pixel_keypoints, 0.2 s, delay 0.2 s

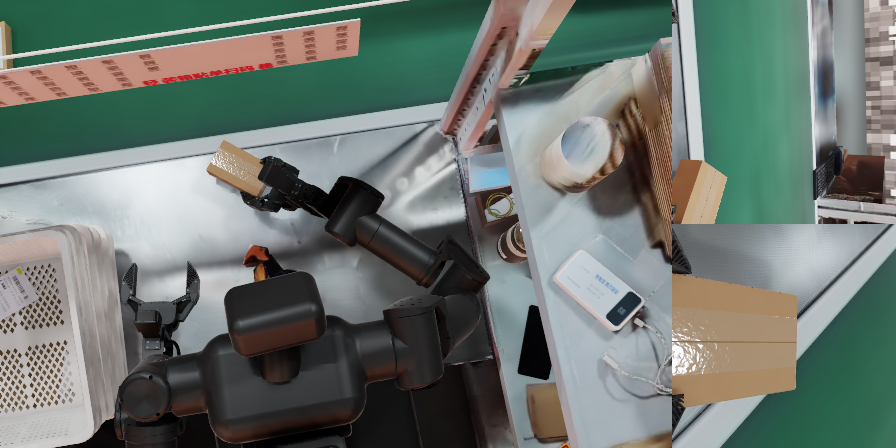R -191 -109 1933, -68 -24 70, 46 -88 15, 77. L -361 67 1742, -3 -91 41, 100 -3 1, 108. Camera 1992, 0 -17 -99

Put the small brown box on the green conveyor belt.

R451443499412442500423411497
